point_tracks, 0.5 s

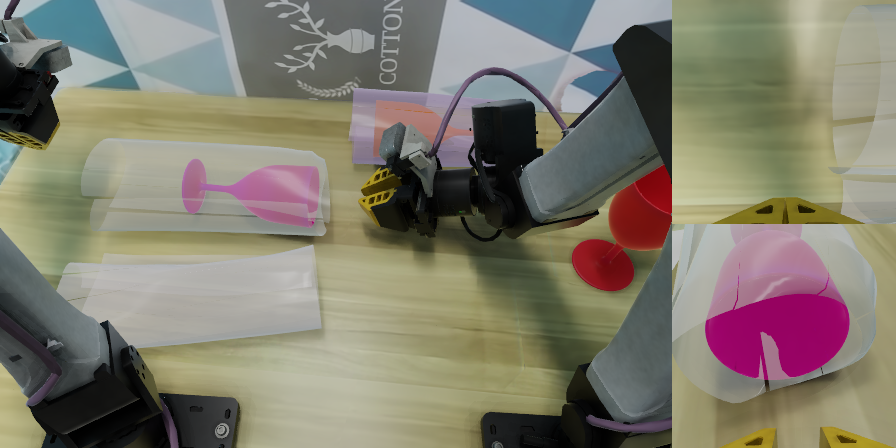R 43 -35 614, -90 2 43, 23 -82 53, 16. L -360 -102 575, 3 52 85, 99 8 -9, 0. Camera 551, -3 -55 -84
0: (463.3, 192.5, 0.563)
1: (366.6, 208.3, 0.605)
2: (371.9, 186.4, 0.624)
10: (-28.1, 59.2, 0.473)
11: (47.6, 140.7, 0.574)
12: (32.2, 139.6, 0.576)

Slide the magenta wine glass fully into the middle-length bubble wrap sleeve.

0: (495.5, 202.8, 0.523)
1: (400.0, 232.6, 0.588)
2: (404.7, 208.4, 0.606)
10: (3.9, 73.2, 0.431)
11: (83.3, 155.7, 0.534)
12: (66.9, 154.7, 0.536)
